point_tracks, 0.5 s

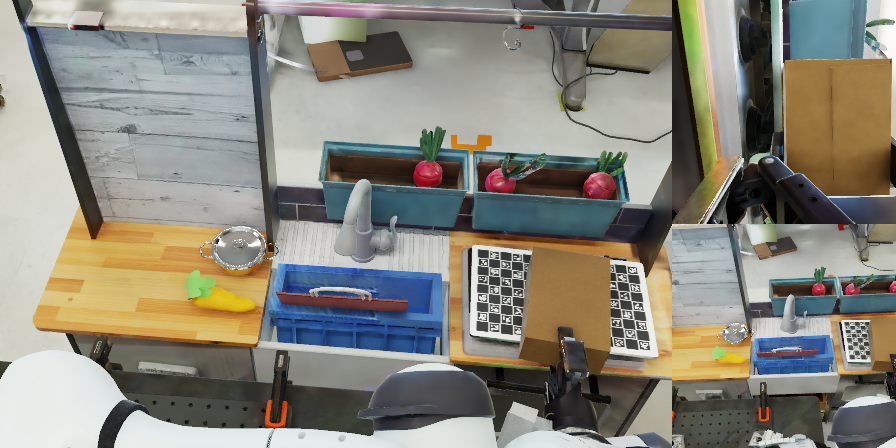R 350 187 1204, 8 -72 69, 1 -69 -72, 63. Camera 1120, 0 -65 -76
0: (569.5, 411.9, 1.121)
1: (554.1, 358.8, 1.234)
2: (565.9, 328.0, 1.174)

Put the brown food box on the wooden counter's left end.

0: (570.8, 412.1, 1.128)
1: (558.8, 351.1, 1.224)
2: (564.4, 336.5, 1.195)
